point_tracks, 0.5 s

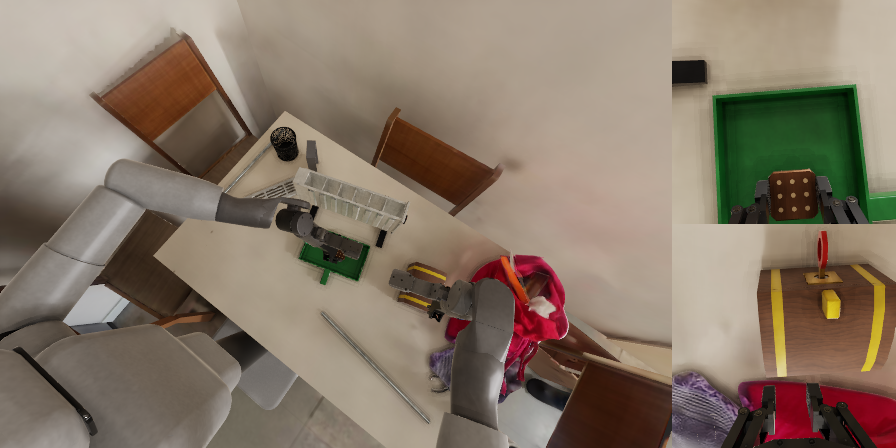R 257 208 678, 7 28 96, 37 -90 24, 24. L 16 95 824, 47 40 78, -36 90 -25, 36. Camera 871, 0 -27 -96
0: (448.4, 302.6, 0.563)
1: (430.2, 309.9, 0.673)
2: (434.8, 294.0, 0.683)
10: (321.9, 240.3, 0.730)
11: (337.9, 261.4, 0.818)
12: (344.0, 245.5, 0.831)

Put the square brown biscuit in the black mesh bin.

0: (448.4, 302.6, 0.563)
1: (430.3, 309.9, 0.673)
2: (434.9, 294.0, 0.683)
10: (314.0, 235.7, 0.719)
11: (331.8, 255.6, 0.808)
12: (336.4, 241.2, 0.821)
